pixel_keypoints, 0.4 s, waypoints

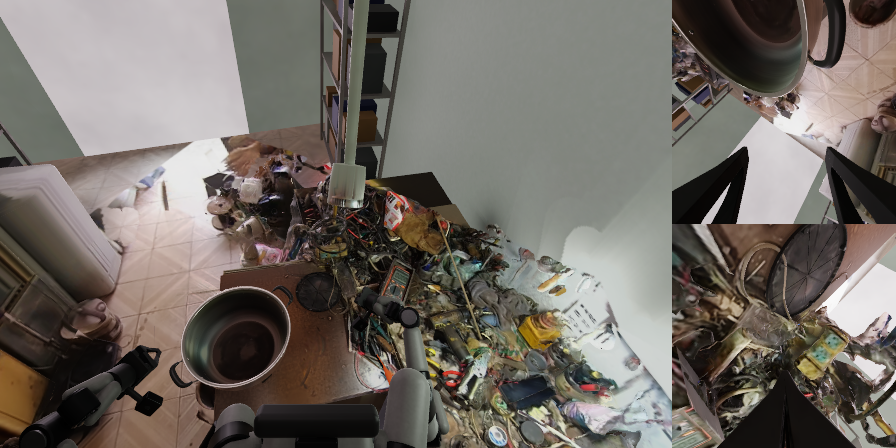R 87 271 1208, -44 1 90, -74 -57 -35, 0. L -485 353 839, 5 2 100, -72 70 2, 59. Camera 1200, 3 -70 -71

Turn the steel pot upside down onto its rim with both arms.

R508603580499599576495594578 L286751564310743551330706557
